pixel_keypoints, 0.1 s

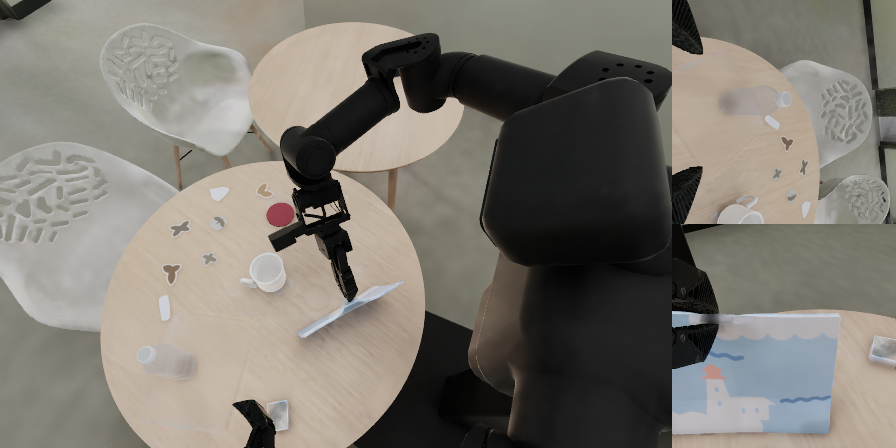R 32 166 777, 27 91 31, -34 -21 92, 9. L -211 333 560, -62 -16 77, 65 -66 38, 95. Camera 969, 0 -50 -87

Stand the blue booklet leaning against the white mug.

R502529505513605498510600489
